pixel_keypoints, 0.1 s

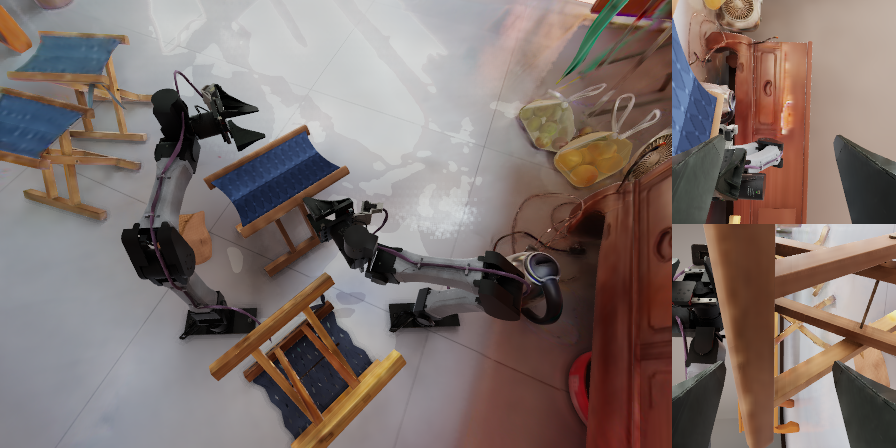R -65 -40 816, -49 -76 43, 4 47 88, 81. L -197 -251 768, 93 -33 19, 1 -48 -88, 81. Camera 990, 1 -46 -89

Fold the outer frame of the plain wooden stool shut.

R495520490471451491474479484 L373369500416326504425369496
